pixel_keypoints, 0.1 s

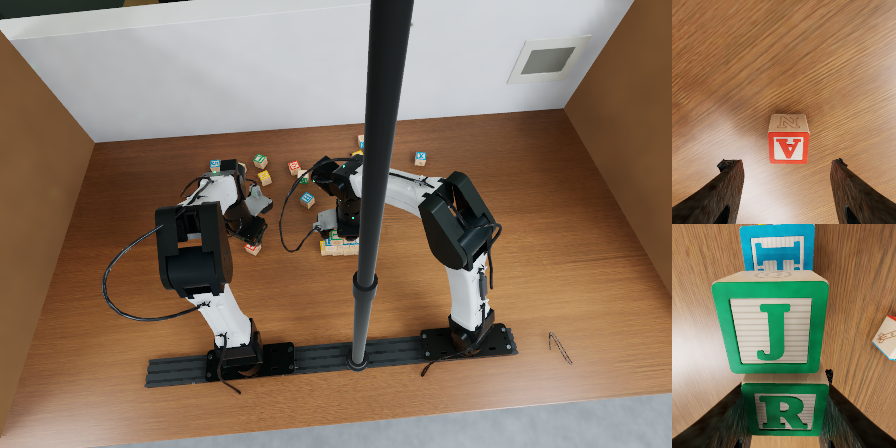R 37 24 945, 2 50 87, -4 -87 50, 29. L -230 38 980, 3 49 87, 89 39 -25, 55. Camera 920, -2 -51 -86

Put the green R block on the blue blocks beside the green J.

R514479502515525506514508497 L404494512428538508403519511
